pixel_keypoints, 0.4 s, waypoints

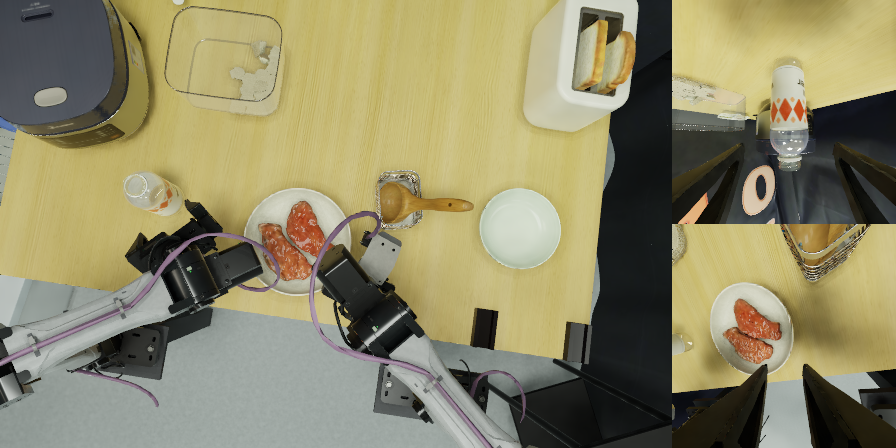R 23 85 912, -14 -21 97, 85 47 23, 35. L -284 -3 890, -46 -54 70, -80 59 -7, 89. Camera 1052, 0 -10 -100

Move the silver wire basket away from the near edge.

R542581480519532484553542476 L346563497299526494356466492
